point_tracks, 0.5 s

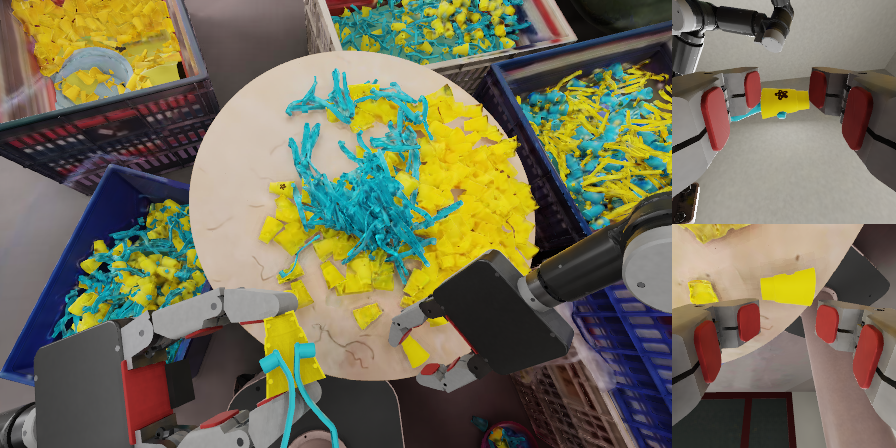R 135 241 588, -42 58 70, 58 76 -29, 46. L -34 98 254, 90 -36 -24, -30 -92 24, 51. Camera 668, 9 -28 -96
0: (454.6, 333.6, 0.504)
1: (398.6, 340.7, 0.597)
2: (422.0, 372.6, 0.578)
10: (173.2, 385.4, 0.283)
11: (280.5, 304.4, 0.262)
12: (305.2, 396.6, 0.245)

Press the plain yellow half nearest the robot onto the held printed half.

0: (454.5, 333.6, 0.504)
1: (398.4, 340.4, 0.598)
2: (422.2, 372.8, 0.578)
10: (171.0, 386.7, 0.281)
11: (279.3, 306.0, 0.261)
12: (303.4, 398.3, 0.244)
